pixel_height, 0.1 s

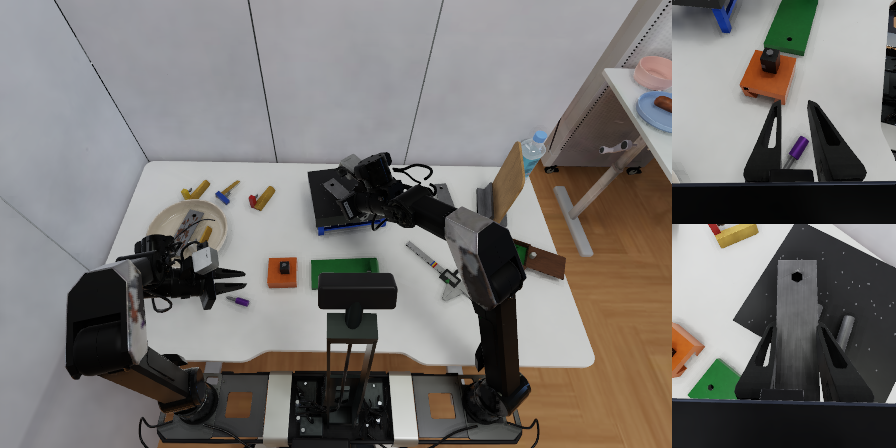R 31 709 552, -48 66 58, 77 0 63, 34. L -206 754 351, 84 47 27, 31 0 -95, 25. Camera 853, 1 83 56, 100 -1 0

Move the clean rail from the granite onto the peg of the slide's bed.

R342208149504481504466 L240280099500500500501
